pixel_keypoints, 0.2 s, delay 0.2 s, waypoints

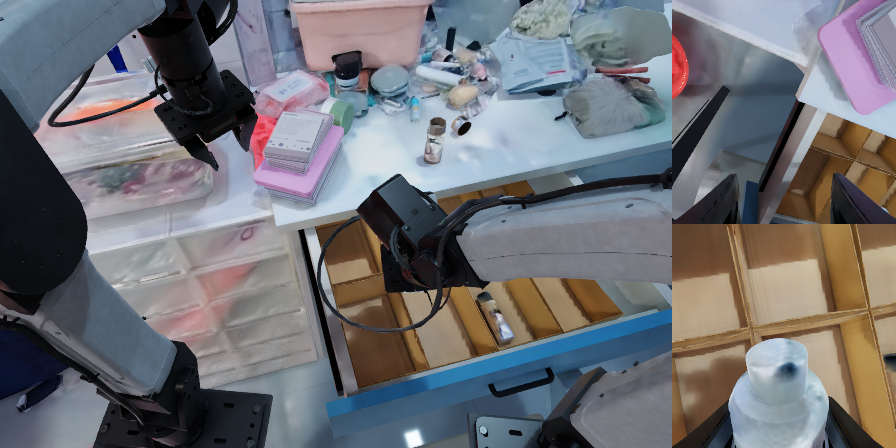R 118 64 629, 7 13 99, 99 -11 -6, 40. L -147 -97 556, 7 51 86, 79 -56 26, 46. Camera 567, -5 -59 -80

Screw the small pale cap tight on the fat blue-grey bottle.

R619559533588614497619603508 L355279483396355504383417476
